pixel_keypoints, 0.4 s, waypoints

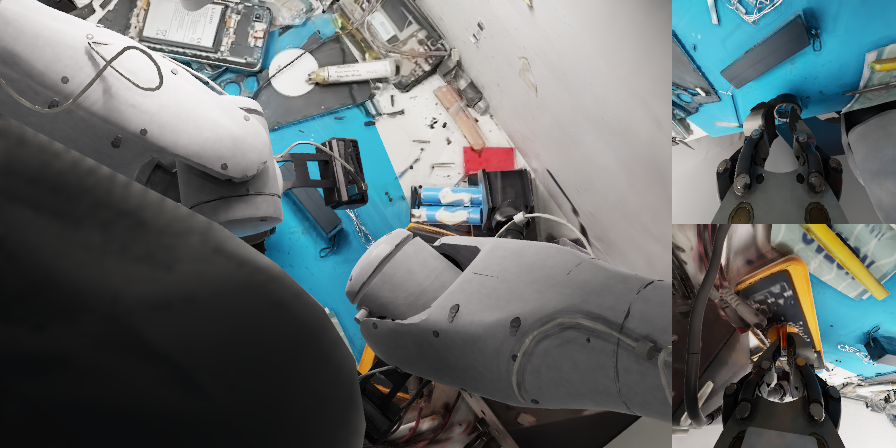R 89 105 886, 10 19 98, -76 -62 20, 8. L -88 -2 898, -1 16 99, 19 97 -16, 14. Camera 934, 0 -16 -99

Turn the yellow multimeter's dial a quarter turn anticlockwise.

R580647498590653501572645498 L404479519418524517415494515
